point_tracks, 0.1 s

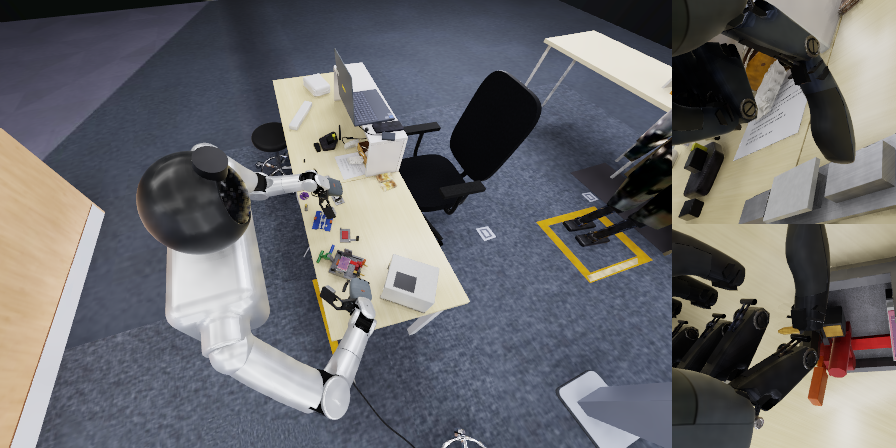R 30 285 1025, -34 51 79, 6 -83 56, 35, tips 22 90 50, 6 150 132, -22 87 78, -43 102 82, -63 120 75. L -32 -112 1267, -28 31 91, -93 13 -33, 61, tips 20 -57 57, 17 -156 141, -18 -101 59, -38 -117 63, -56 -130 67. Camera 1081, 0 -56 -83
0: (355.9, 286.5, 0.930)
1: (343.3, 303.2, 1.010)
2: (343.9, 289.4, 1.041)
3: (0.022, 0.090, 0.050)
4: (0.006, 0.150, 0.132)
5: (-0.022, 0.087, 0.078)
6: (-0.043, 0.102, 0.082)
7: (-0.063, 0.120, 0.075)
10: (336.3, 190.5, 1.158)
11: (321.5, 201.9, 1.253)
12: (337.1, 200.2, 1.280)
13: (0.020, -0.057, 0.057)
14: (0.017, -0.156, 0.141)
15: (-0.018, -0.101, 0.059)
16: (-0.038, -0.117, 0.063)
17: (-0.056, -0.130, 0.067)

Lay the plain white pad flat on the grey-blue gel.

0: (355.9, 286.4, 0.930)
1: (343.3, 303.7, 1.008)
2: (343.9, 288.9, 1.042)
10: (336.3, 188.3, 1.167)
11: (320.6, 199.9, 1.260)
12: (337.3, 197.8, 1.291)
14: (0.017, -0.155, 0.141)
